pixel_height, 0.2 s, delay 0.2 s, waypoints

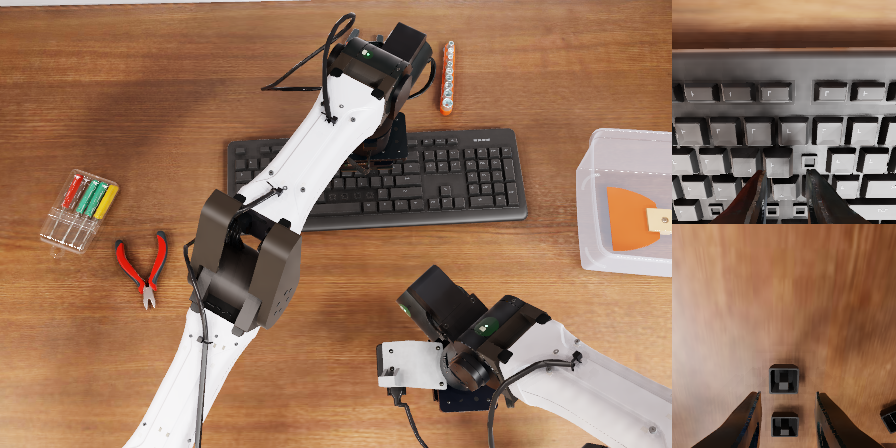R 151 861 131, -2 100 3, -5 -3 100, 27. L 46 851 423, 0 100 7, 100 0 5, 21. Camera 897, 1 93 36, 100 -1 0

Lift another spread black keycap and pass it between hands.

R450375036500500499499 L368149077507500495495
